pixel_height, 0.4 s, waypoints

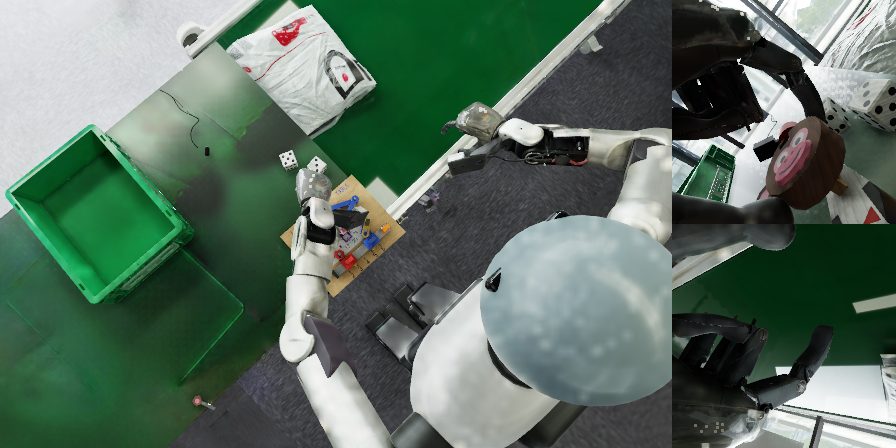R 304 1109 421, -25 97 1, -66 -18 73, 54, tips 96 90 104, 39 160 136, 15 103 70, -4 109 76, -20 105 68. L -58 1131 274, -37 93 3, -14 -2 -99, 52, tips 98 -98 97, 41 -158 135, 15 -102 70, -3 -112 70, -17 -107 70. Camera 1236, -1 98 18, 100 1 0

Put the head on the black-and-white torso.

R454143128500500500505t500501500i500500500 L317201099502501502452t500500500i500500500m500500500
